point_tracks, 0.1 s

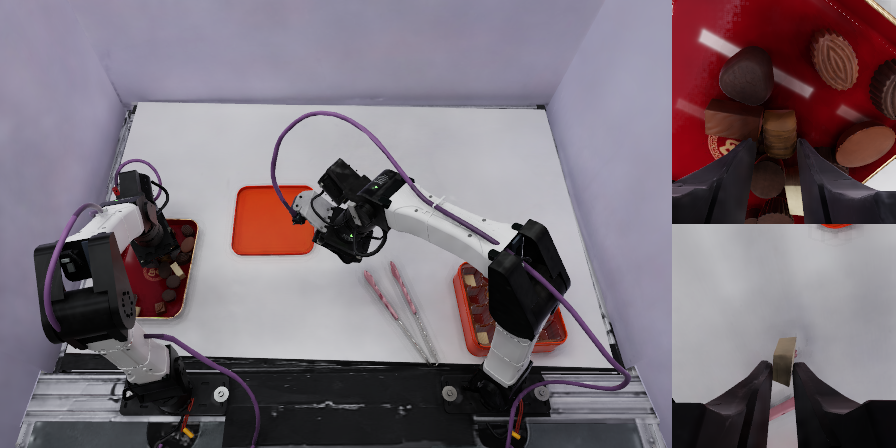R 21 59 945, -36 38 85, 28 -83 49, 14. L -382 73 1043, -20 24 95, 86 -43 29, 30. Camera 951, 0 -52 -86
0: (371.9, 231.9, 0.843)
1: (344.1, 261.0, 0.937)
2: (348.7, 246.5, 0.953)
10: (153.6, 246.2, 0.929)
11: (173.6, 252.0, 1.050)
12: (152.0, 262.1, 1.036)

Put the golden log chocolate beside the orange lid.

0: (423.6, 238.3, 0.829)
1: (393.4, 256.6, 0.935)
2: (398.7, 249.1, 0.943)
10: (154.1, 245.7, 0.933)
11: (170.7, 253.6, 1.052)
12: (156.2, 260.1, 1.043)
